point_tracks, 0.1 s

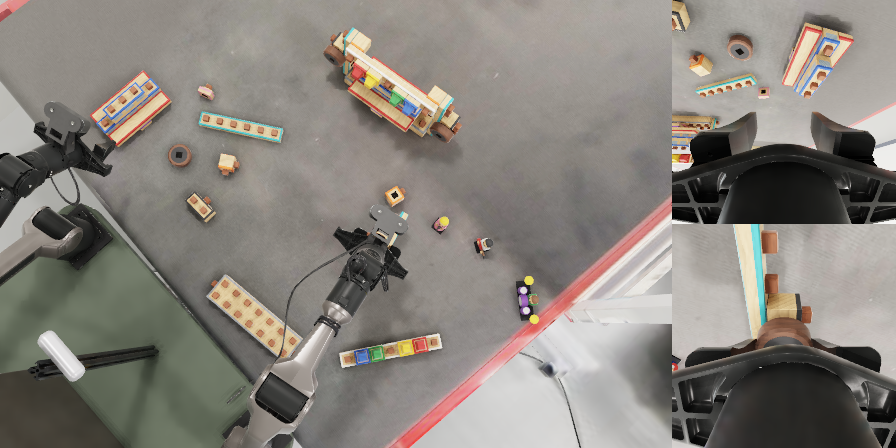R 82 43 1390, 11 -13 99, -88 -47 4, 51. L -473 -170 1321, 33 -40 85, -84 -53 8, 58. Camera 1498, 0 -14 -99
0: (372.1, 254.7, 1.272)
1: (390.6, 252.9, 1.389)
2: (360.6, 236.7, 1.392)
10: (54.7, 157.2, 1.218)
11: (80.4, 127.8, 1.324)
12: (112.8, 148.5, 1.318)

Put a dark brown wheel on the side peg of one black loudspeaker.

0: (384.1, 259.8, 1.270)
1: (403.3, 259.0, 1.384)
2: (381.9, 240.6, 1.389)
10: (54.7, 157.3, 1.218)
11: (80.2, 127.8, 1.324)
12: (112.9, 148.6, 1.318)
